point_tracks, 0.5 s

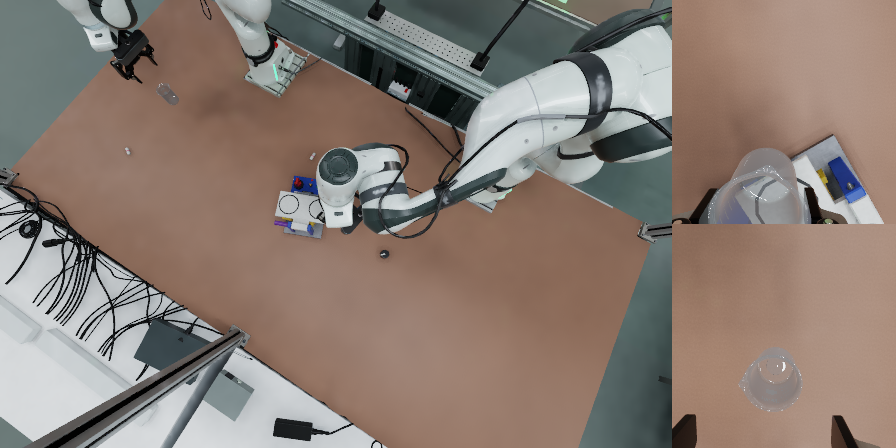R -726 -582 953, 1 19 98, -52 84 -16, 89. L -1 -48 786, 0 17 98, -65 75 -13, 59. Camera 971, -1 -19 -98
0: (121.9, 45.8, 0.836)
1: (157.5, 63.4, 0.962)
2: (139.4, 84.3, 0.945)
10: (335.8, 198.7, 0.668)
11: (327.6, 218.3, 0.781)
12: (343.8, 199.9, 0.792)

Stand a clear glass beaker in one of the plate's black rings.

0: (121.9, 45.9, 0.836)
1: (157.5, 63.5, 0.962)
2: (139.5, 84.3, 0.945)
10: (313.2, 192.4, 0.714)
11: (312.7, 207.9, 0.829)
12: (320.3, 199.3, 0.834)
